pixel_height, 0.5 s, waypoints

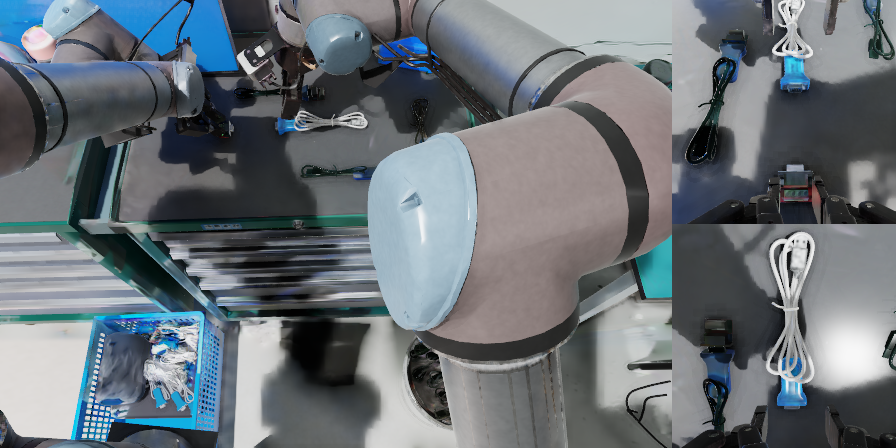R -117 677 580, -26 97 -2, 5 -1 -100, 50. L -262 726 575, 47 88 3, 6 0 -100, 28. Camera 751, -3 90 44, 100 4 0

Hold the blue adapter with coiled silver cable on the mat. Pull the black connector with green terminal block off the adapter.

R285088117501500500501 L214119045500500500522
